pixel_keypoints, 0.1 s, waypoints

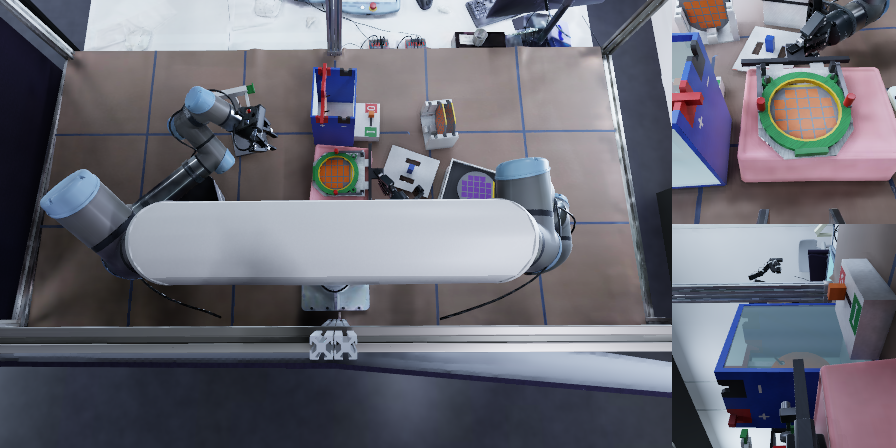R 156 -196 1558, -56 -81 18, 1 21 98, 14. L -215 -281 1399, 58 23 78, -10 97 -22, 42. Camera 1607, -1 -21 -98

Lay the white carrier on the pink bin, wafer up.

R559460503541421507540424498 L412356500436393499439364501
